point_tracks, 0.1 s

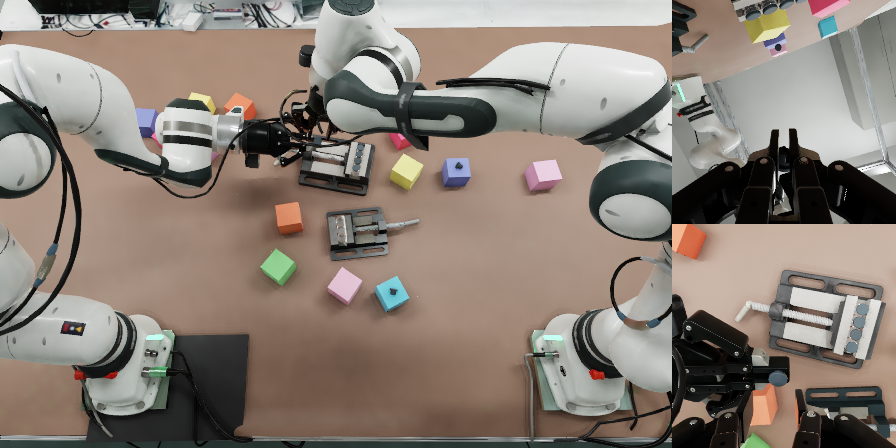R -38 -201 924, -17 36 92, 98 5 17, 38. L -46 -193 980, 99 6 15, 5 -100 1, 11. Camera 1035, -1 -36 -93
0: (327.4, 100.5, 0.814)
1: (306.2, 133.5, 0.919)
2: (331.9, 135.7, 0.929)
10: (265.9, 138.6, 0.962)
11: (317.1, 136.5, 0.980)
12: (316.4, 149.4, 0.980)

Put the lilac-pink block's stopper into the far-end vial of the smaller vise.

0: (324.2, 101.4, 0.831)
1: (304.4, 133.4, 0.937)
2: (329.8, 135.3, 0.946)
10: (264.7, 138.0, 0.964)
11: (315.7, 135.9, 0.986)
12: (315.4, 147.9, 0.980)
